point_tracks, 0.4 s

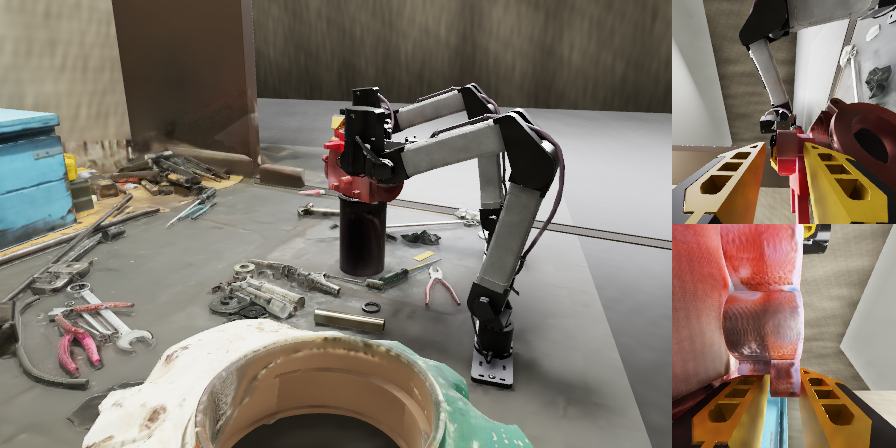R 1 -227 1254, -48 31 -82, 0 -94 -35, 24. L 109 -177 1106, 40 -31 86, 3 94 33, 36. Camera 563, 0 -94 -35
0: (357.2, 126.9, 1.353)
1: (336.2, 142.5, 1.262)
2: (336.2, 125.1, 1.247)
10: (366.1, 154.6, 1.002)
11: (385.0, 156.6, 1.115)
12: (385.2, 131.4, 1.096)

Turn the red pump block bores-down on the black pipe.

0: (357.6, 127.6, 1.355)
1: (336.2, 138.5, 1.261)
2: (336.2, 130.6, 1.254)
10: (367.0, 153.4, 1.015)
11: (387.7, 155.7, 1.126)
12: (388.5, 131.0, 1.107)
